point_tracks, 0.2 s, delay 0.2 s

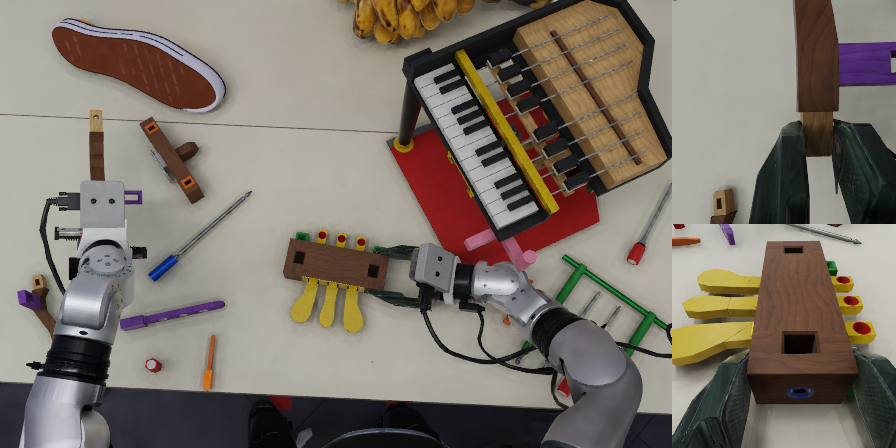R 59 68 930, -93 -7 37, 18 -94 30, 50. L -316 -3 896, -34 -42 84, 93 -1 37, 14. Camera 933, 0 -31 -95
0: (465.3, 282.0, 0.886)
1: (374.6, 297.9, 0.920)
2: (382.9, 249.5, 0.941)
10: (103.4, 263.5, 0.795)
11: (112.5, 221.3, 0.903)
12: (85.5, 221.6, 0.890)

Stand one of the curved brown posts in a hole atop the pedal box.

0: (465.6, 282.2, 0.887)
1: (377.8, 283.1, 0.928)
2: (380.9, 264.9, 0.936)
10: (124.3, 269.6, 0.779)
11: (105.9, 216.5, 0.868)
12: (90.4, 215.1, 0.856)
